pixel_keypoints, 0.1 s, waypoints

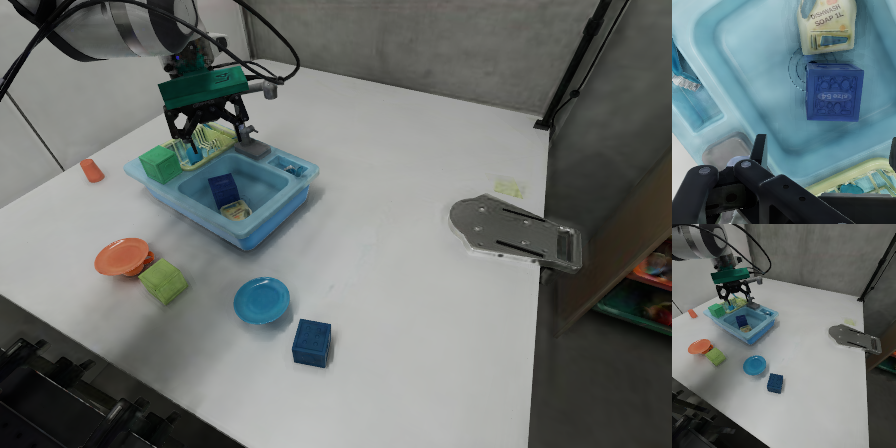R -248 -164 704, 4 67 74, -91 33 -26, 88. Camera 572, 0 -69 -72

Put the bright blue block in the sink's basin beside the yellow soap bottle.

R359304476404378481349398471
